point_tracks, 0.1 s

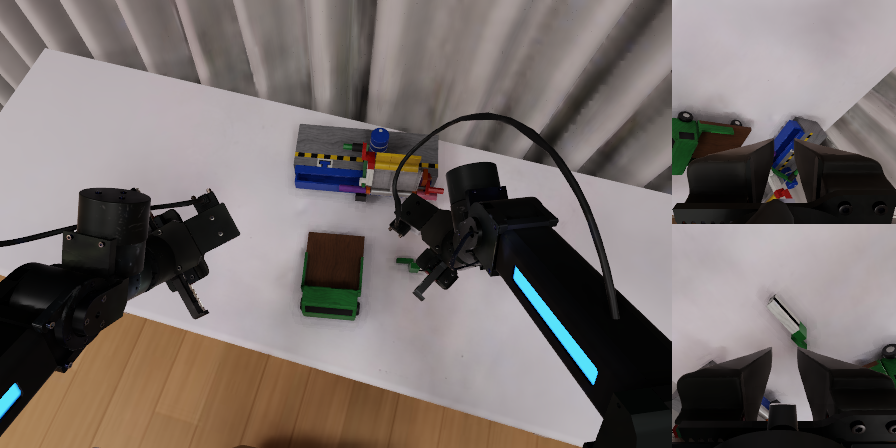R 166 55 701, -4 20 98, -69 70 -18, 21. L -189 23 607, 21 -18 96, -46 -88 -7, 16. Camera 763, 0 -39 -92
0: (467.0, 247.5, 0.583)
1: (450.0, 249.7, 0.704)
2: (433.2, 268.1, 0.697)
10: (142.6, 264.4, 0.492)
11: (191.6, 229.1, 0.606)
12: (204.3, 252.4, 0.608)

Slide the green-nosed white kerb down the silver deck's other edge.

0: (441.8, 234.8, 0.609)
1: (427.3, 244.9, 0.729)
2: (418.8, 267.5, 0.717)
10: (99.8, 275.8, 0.483)
11: (148.3, 227.0, 0.592)
12: (164.8, 249.4, 0.599)
